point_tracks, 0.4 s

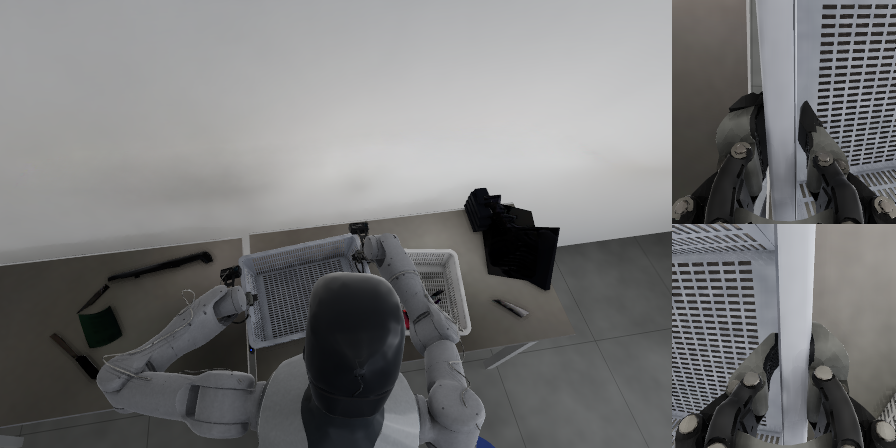R 88 133 1492, -26 24 94, 95 -9 29, 13. L -308 270 1395, 5 16 99, 96 -28 -1, 14. Camera 1428, 2 -53 -85
0: (369.8, 253.6, 1.380)
1: (355.1, 259.6, 1.487)
2: (363.2, 258.6, 1.497)
10: (239.5, 301.1, 1.277)
11: (254.1, 298.7, 1.395)
12: (244.9, 301.3, 1.395)

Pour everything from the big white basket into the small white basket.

0: (369.4, 253.9, 1.380)
1: (351.3, 260.7, 1.483)
2: (366.0, 258.7, 1.501)
10: (239.0, 300.9, 1.278)
11: (256.8, 297.4, 1.396)
12: (240.7, 302.0, 1.396)
